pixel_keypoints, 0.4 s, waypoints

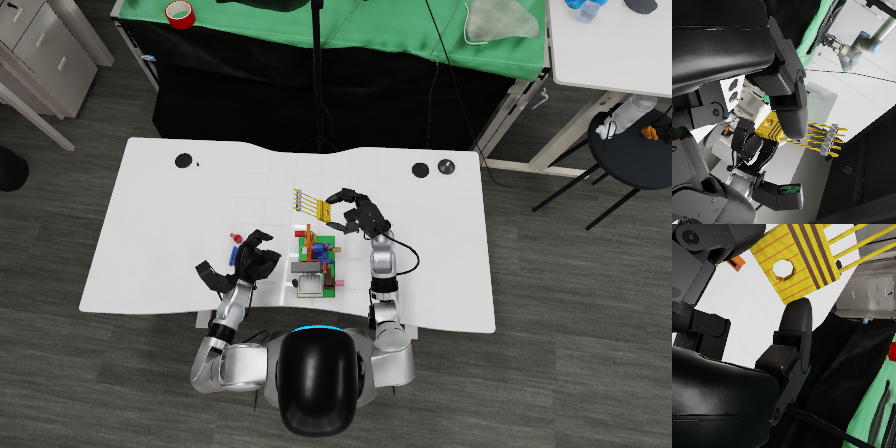R -15 -29 941, -98 9 17, -4 -95 29, 48, tips 2 56 135, -1 114 130, -42 45 65. L -160 64 877, 79 -23 -57, 3 94 -33, 56, tips 10 -51 129, 9 -117 134, -36 -43 61. Camera 1091, 0 -36 -93

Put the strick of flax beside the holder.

R525461492479481472477470454t500500500i500500500m500500500 L405511484449517526443466517t500501500i500499500m500500500
